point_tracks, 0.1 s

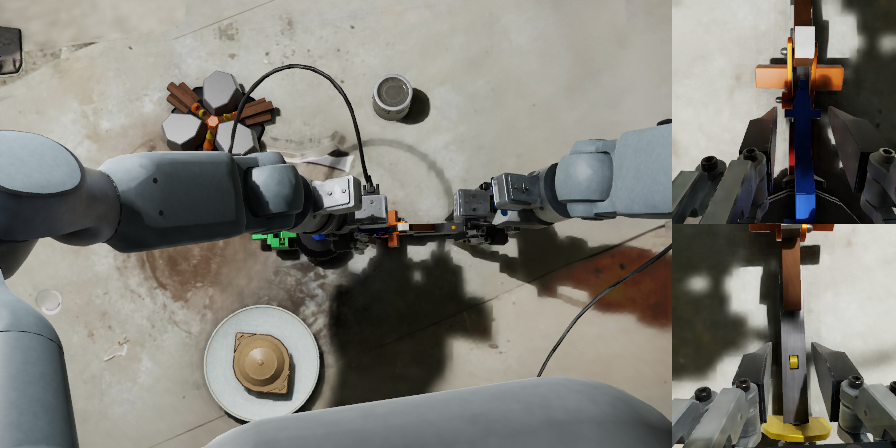R 179 6 1210, -48 20 86, -4 -98 21, 28. L 61 9 1196, 50 15 85, 6 98 -21, 33. Camera 1204, 0 -20 -98
0: (501.6, 211.6, 1.107)
1: (452.0, 243.2, 1.205)
2: (449.7, 213.2, 1.215)
10: (336.4, 217.3, 1.094)
11: (376.7, 246.9, 1.190)
12: (374.3, 213.1, 1.201)

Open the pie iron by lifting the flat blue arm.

0: (501.8, 211.6, 1.108)
1: (451.8, 239.2, 1.207)
2: (450.1, 217.2, 1.214)
10: (337.3, 216.2, 1.093)
11: (377.4, 242.0, 1.191)
12: (375.5, 216.2, 1.199)
